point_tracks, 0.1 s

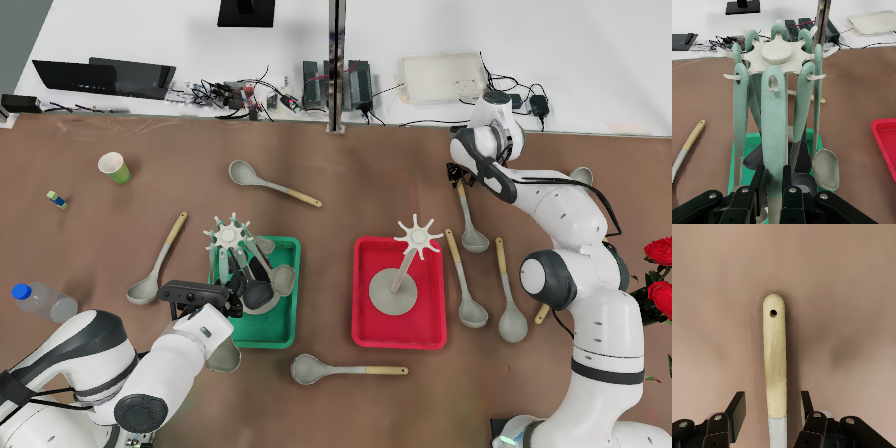R 403 -129 1401, 1 54 84, 99 -9 5, 50. L -241 134 937, 9 -37 92, 99 12 -5, 17. Camera 1267, 2 -42 -91
0: (472.5, 158.2, 1.300)
1: (452.1, 184.4, 1.399)
2: (473.6, 182.5, 1.403)
10: (201.6, 319.3, 0.826)
11: (231.4, 288.1, 0.936)
12: (214.1, 285.8, 0.938)

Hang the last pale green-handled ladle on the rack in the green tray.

10: (203.0, 318.6, 0.828)
11: (228.5, 287.3, 0.939)
12: (219.1, 286.1, 0.940)
